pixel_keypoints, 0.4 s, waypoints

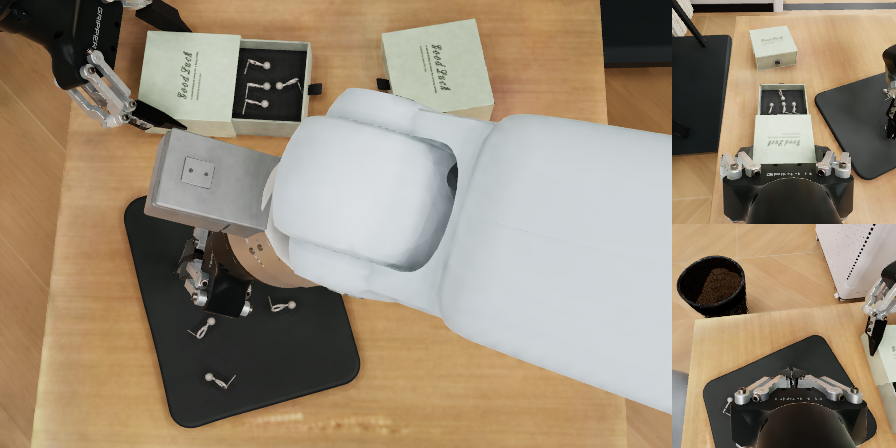R -117 34 691, -46 17 87, 15 -95 27, 5. L -125 -118 737, 61 26 75, -7 96 -27, 78. Camera 1160, -4 -28 -96

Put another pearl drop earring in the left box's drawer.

R403500455343562463348523461 L230195500343366501356216499
